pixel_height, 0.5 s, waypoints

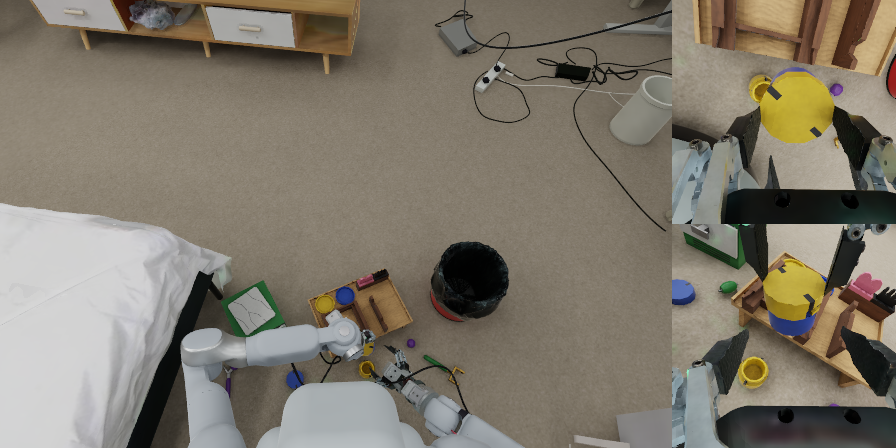R 115 1341 270, -52 56 64, 62 -27 74, 84. L 72 1337 305, 23 96 14, 80 -27 54, 62. Camera 1562, -1 87 50, 100 1 0

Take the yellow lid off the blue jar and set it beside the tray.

R367348190500501500501 L364346225500500500459
